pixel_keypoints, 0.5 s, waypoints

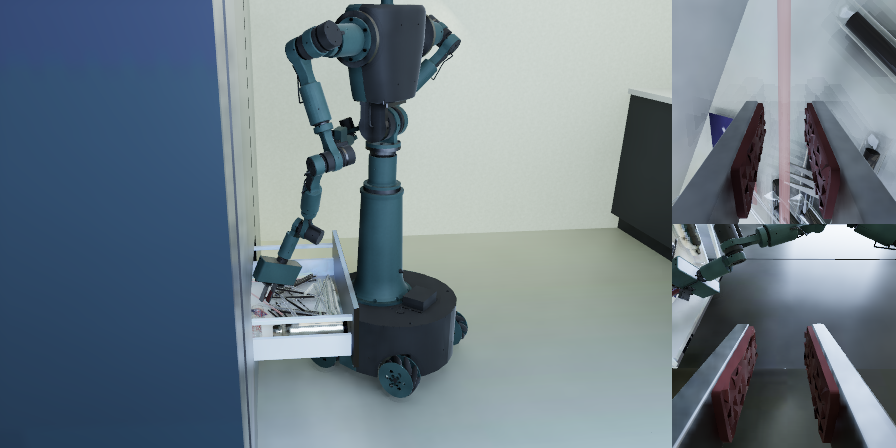R -22 -274 2286, -32 33 -89, 1 -94 -35, 21. L -237 249 1991, -40 88 25, 75 16 64, 17. Base. Camera 943, 0 -94 -34

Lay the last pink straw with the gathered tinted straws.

R504385500494400499494389501 L443567501433613499426612502
